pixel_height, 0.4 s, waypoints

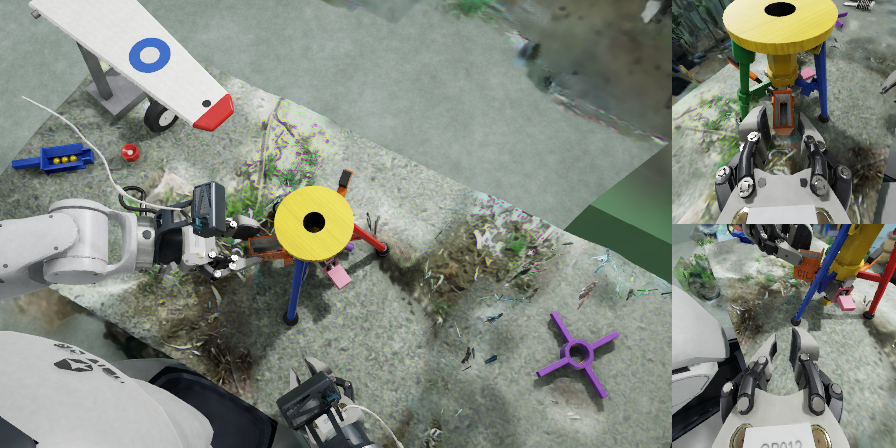R -49 876 105, -50 35 80, 85 0 53, 17. L -115 860 280, 92 38 10, 11 -1 -99, 38. Camera 956, 0 94 34, 100 0 0

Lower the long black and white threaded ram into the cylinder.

R301370080 L241246104500500500501
